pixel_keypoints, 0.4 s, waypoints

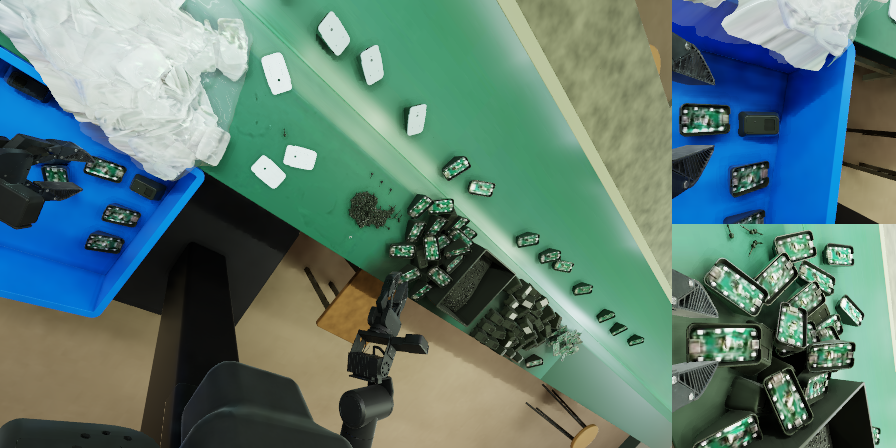R 179 159 911, 41 -71 58, 50 70 50, 41. L -469 -94 602, 16 -9 98, -51 85 16, 56. Camera 714, 35 36 -86

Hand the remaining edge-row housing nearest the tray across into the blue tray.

R556654469567592483570599460 L155430415228468434247406432
